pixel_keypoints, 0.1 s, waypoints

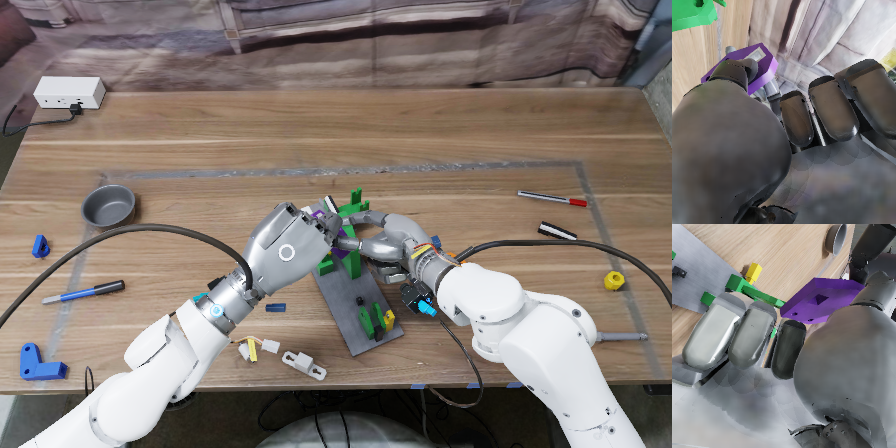R -1 22 797, -94 10 33, -30 23 -92, 82, tips -55 -115 236, -54 -215 236, -14 -141 137, 7 -140 130, 21 -146 122. L -24 5 778, 10 -37 92, 50 -78 -37, 9, tips -54 161 215, -55 177 215, -25 149 131, -6 151 126, 10 156 118. Camera 877, 0 -57 -82

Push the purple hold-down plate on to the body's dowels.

R577511500509509503488536497t500501500i499499500 L471558499487497502481513498
